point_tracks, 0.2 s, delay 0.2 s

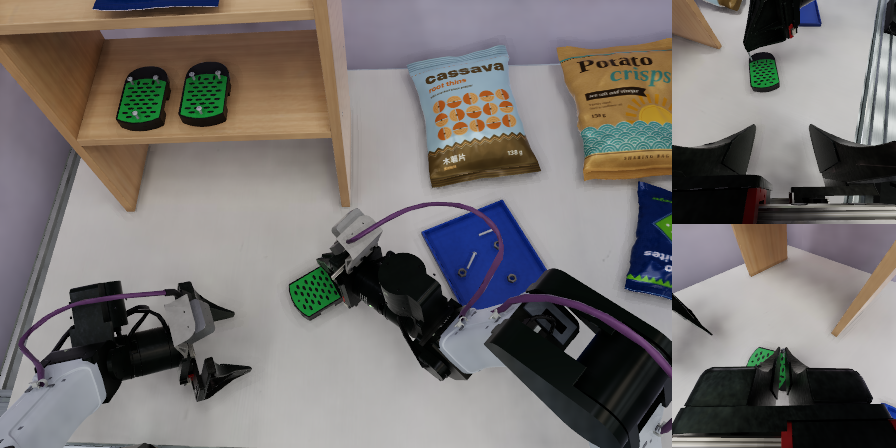R -16 54 856, -71 -47 52, 68 -65 35, 6. L -146 170 822, 89 -15 43, 36 81 -47, 83. Camera 852, -8 -46 -88
0: (385.2, 302.4, 0.794)
1: (319.2, 265.2, 0.852)
2: (331.3, 253.6, 0.861)
10: (150.3, 361.6, 0.770)
11: (245.5, 373.9, 0.798)
12: (225.9, 309.9, 0.846)

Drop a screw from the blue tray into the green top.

0: (386.7, 303.9, 0.799)
1: (323.4, 266.3, 0.861)
2: (332.3, 257.3, 0.868)
10: (150.4, 361.7, 0.770)
11: (245.6, 374.1, 0.797)
12: (226.1, 309.9, 0.846)
